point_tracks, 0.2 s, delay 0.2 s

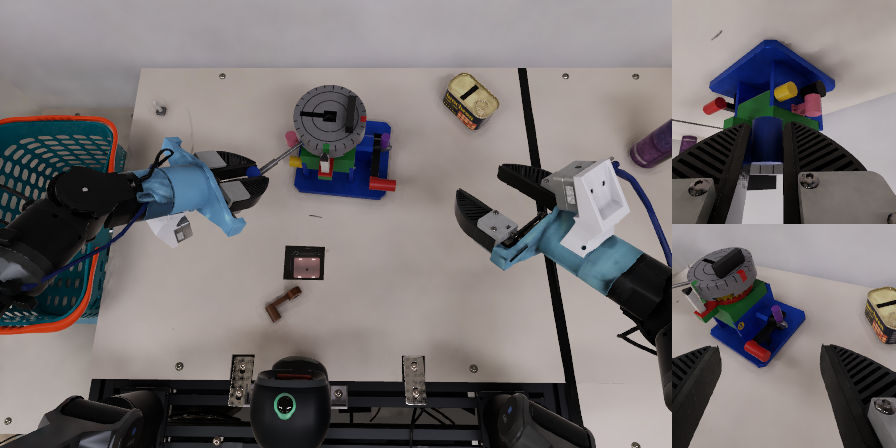R 198 -49 524, -54 -55 63, 83 -45 32, 69. L -124 -72 594, 57 -22 79, -63 -74 24, 20. Camera 685, -1 -29 -96
0: (568.5, 239.2, 0.448)
1: (461.0, 201.7, 0.510)
2: (508.8, 173.3, 0.539)
10: (183.4, 188.2, 0.499)
11: (245.9, 166.6, 0.599)
12: (261.2, 185.5, 0.589)

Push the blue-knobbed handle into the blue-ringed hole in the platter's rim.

0: (568.5, 239.1, 0.448)
1: (461.1, 201.6, 0.510)
2: (508.8, 173.3, 0.539)
10: (191.1, 183.0, 0.500)
11: (255.2, 166.3, 0.597)
12: (263.0, 175.8, 0.593)
